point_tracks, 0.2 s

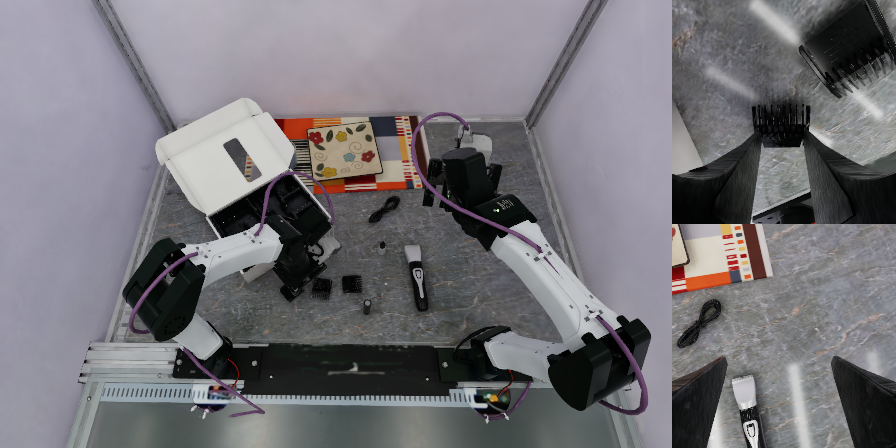R 259 -71 853, 17 -42 89, 98 11 -13, 86. L -105 152 969, 11 43 89, 65 65 -40, 34. Camera 944, -3 -49 -87
0: (460.7, 213.3, 0.747)
1: (429.6, 188.9, 0.860)
2: (479.4, 193.9, 0.846)
10: (282.1, 269.2, 0.862)
11: (300.1, 293.0, 0.959)
12: (287.1, 277.5, 0.980)

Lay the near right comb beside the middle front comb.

0: (460.8, 213.2, 0.746)
1: (429.7, 188.8, 0.860)
2: (479.5, 193.8, 0.846)
10: (281.6, 272.6, 0.862)
11: (298.6, 295.3, 0.960)
12: (286.4, 281.0, 0.979)
